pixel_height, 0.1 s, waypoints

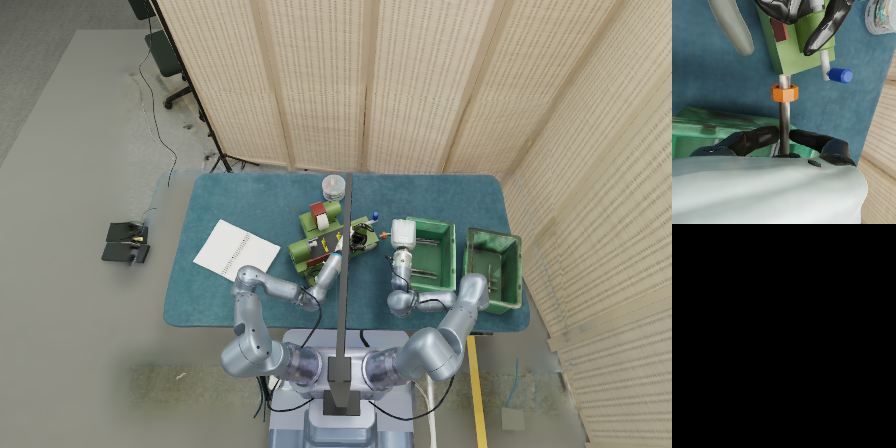R 190 1173 600, -4 94 34, -12 -34 93, 8, tips 1 107 99, -20 120 129, -26 79 87, -42 75 79, -59 69 78. L 107 1172 587, 99 0 12, -12 0 99, 44, tips 4 86 123, 21 126 146, 30 69 105, 44 68 91, 58 62 77. Camera 1407, -2 88 48, 100 2 0

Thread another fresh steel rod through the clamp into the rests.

R384233225500500500492t500500500 L356240235500508514508t500501499i500499500m500500500
